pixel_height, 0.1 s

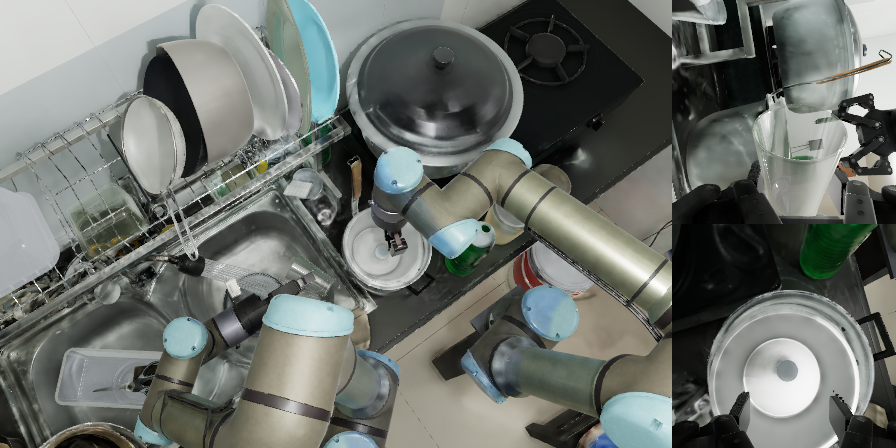R 107 1044 379, 2 100 1, 30 0 -95, 67. L -59 1103 293, 84 3 54, 12 -98 -13, 55. Camera 1264, 0 93 36, 100 0 0

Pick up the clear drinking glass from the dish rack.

R386233220500500500499 L310279161448498466459
